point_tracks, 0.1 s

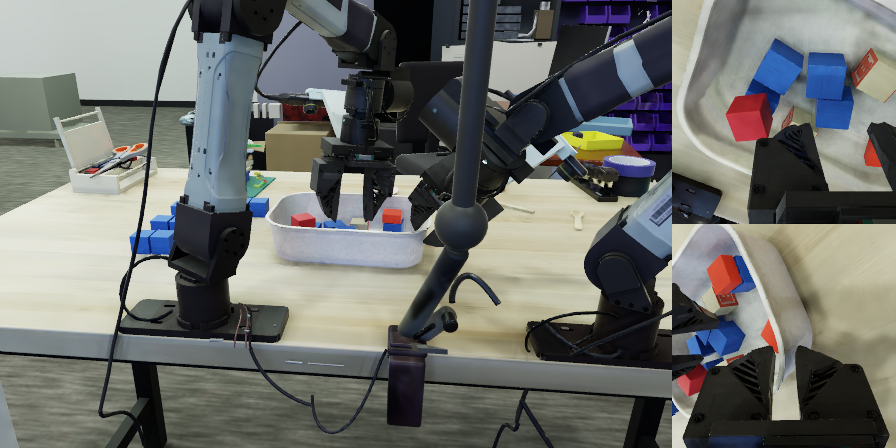R 132 13 786, -25 44 86, 61 76 -21, 17. L 21 -21 858, -12 94 33, 94 0 33, 47. Camera 349, 0 -93 -36
0: (460.4, 193.2, 0.683)
1: (416.2, 223.1, 0.790)
2: (431.9, 241.7, 0.782)
10: (358.4, 138.8, 0.818)
11: (367.6, 211.5, 0.869)
12: (329.5, 211.1, 0.847)

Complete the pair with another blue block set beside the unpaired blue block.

0: (460.5, 193.3, 0.683)
1: (416.3, 223.4, 0.790)
2: (431.7, 241.7, 0.782)
10: (356.6, 145.0, 0.819)
11: (366.5, 217.6, 0.868)
12: (328.4, 217.5, 0.846)
